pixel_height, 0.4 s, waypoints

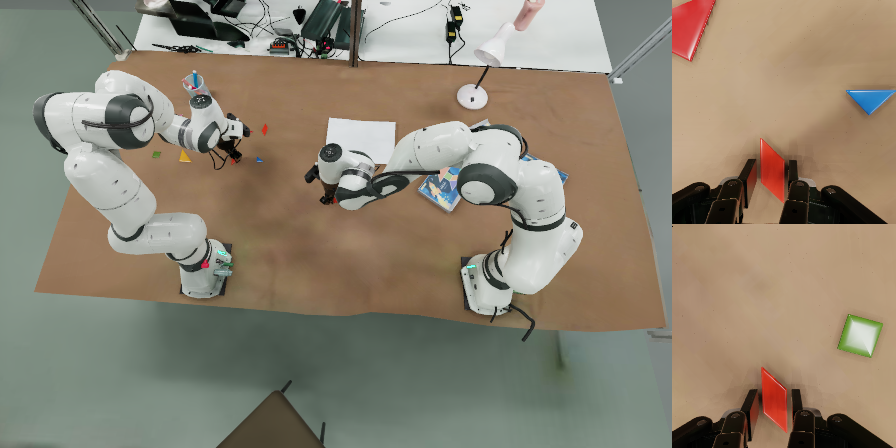R -13 1158 483, 1 100 0, 64 0 77, 30. L -437 1158 672, 0 100 0, 74 0 -67, 31. Camera 1172, 0 95 31, 100 0 0

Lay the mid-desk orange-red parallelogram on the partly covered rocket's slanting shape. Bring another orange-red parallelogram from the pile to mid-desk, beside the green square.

R334198013500499501470 L235158013500499500469
